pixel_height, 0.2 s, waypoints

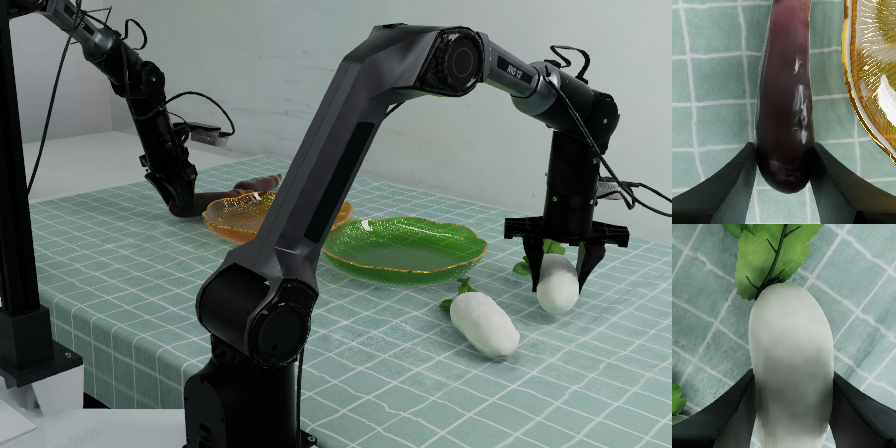R 277 361 952, 0 98 18, 99 3 -15, 45. L -265 366 1339, 21 96 18, 68 -1 -73, 37. Camera 403, 0 29 96, 100 0 0

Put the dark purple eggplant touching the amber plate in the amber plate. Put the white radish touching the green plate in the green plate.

R530238090505499496455 L187178082501500500463
